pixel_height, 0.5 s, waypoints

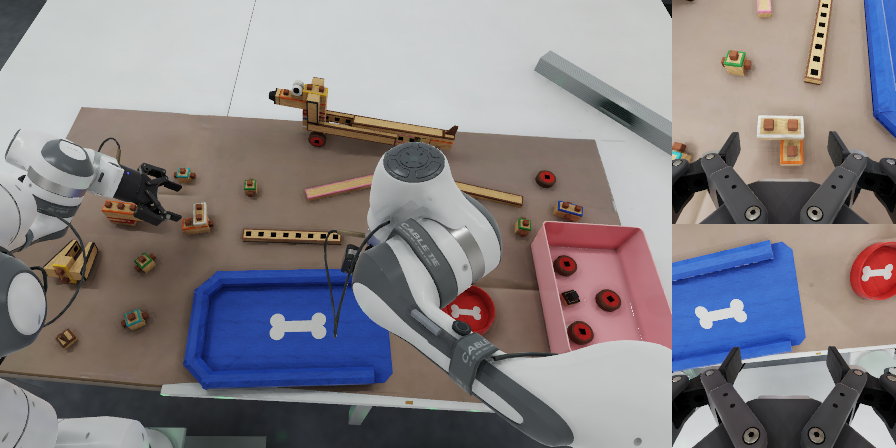R 98 718 304, 0 100 0, 99 0 -16, 87. L -361 872 571, 68 73 10, 17 -3 -98, 88. Camera 975, 2 86 51, 100 -2 0

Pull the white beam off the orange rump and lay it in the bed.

L185204095504504497500
